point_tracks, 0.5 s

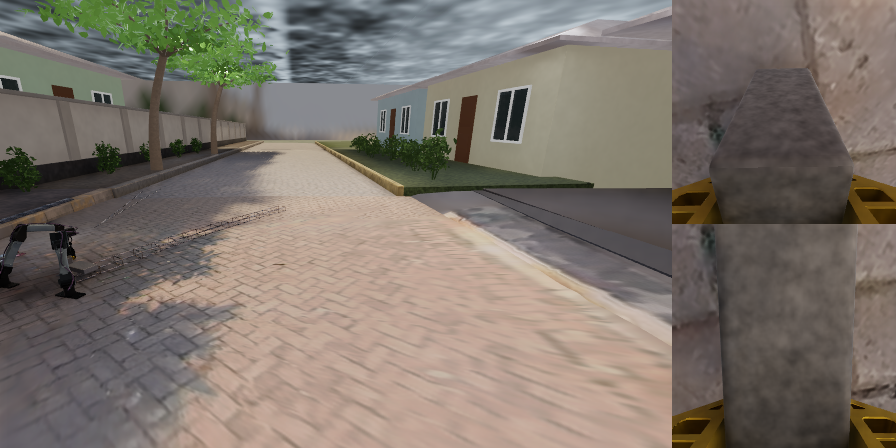R -2186 291 2611, -21 82 53, 73 -23 64, 42. L -2293 255 2718, 4 95 31, 73 -24 64, 42. Camera 1122, 0 -96 -28
0: (65.2, 248.2, 2.547)
1: (64.0, 260.8, 2.591)
2: (73.6, 258.4, 2.631)
10: (62.7, 240.8, 2.682)
11: (71.5, 252.9, 2.738)
12: (62.3, 255.1, 2.698)

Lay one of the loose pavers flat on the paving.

0: (74.3, 242.1, 2.564)
1: (75.3, 252.9, 2.628)
2: (78.2, 251.9, 2.643)
10: (65.5, 236.3, 2.683)
11: (73.4, 248.1, 2.741)
12: (70.7, 249.2, 2.727)
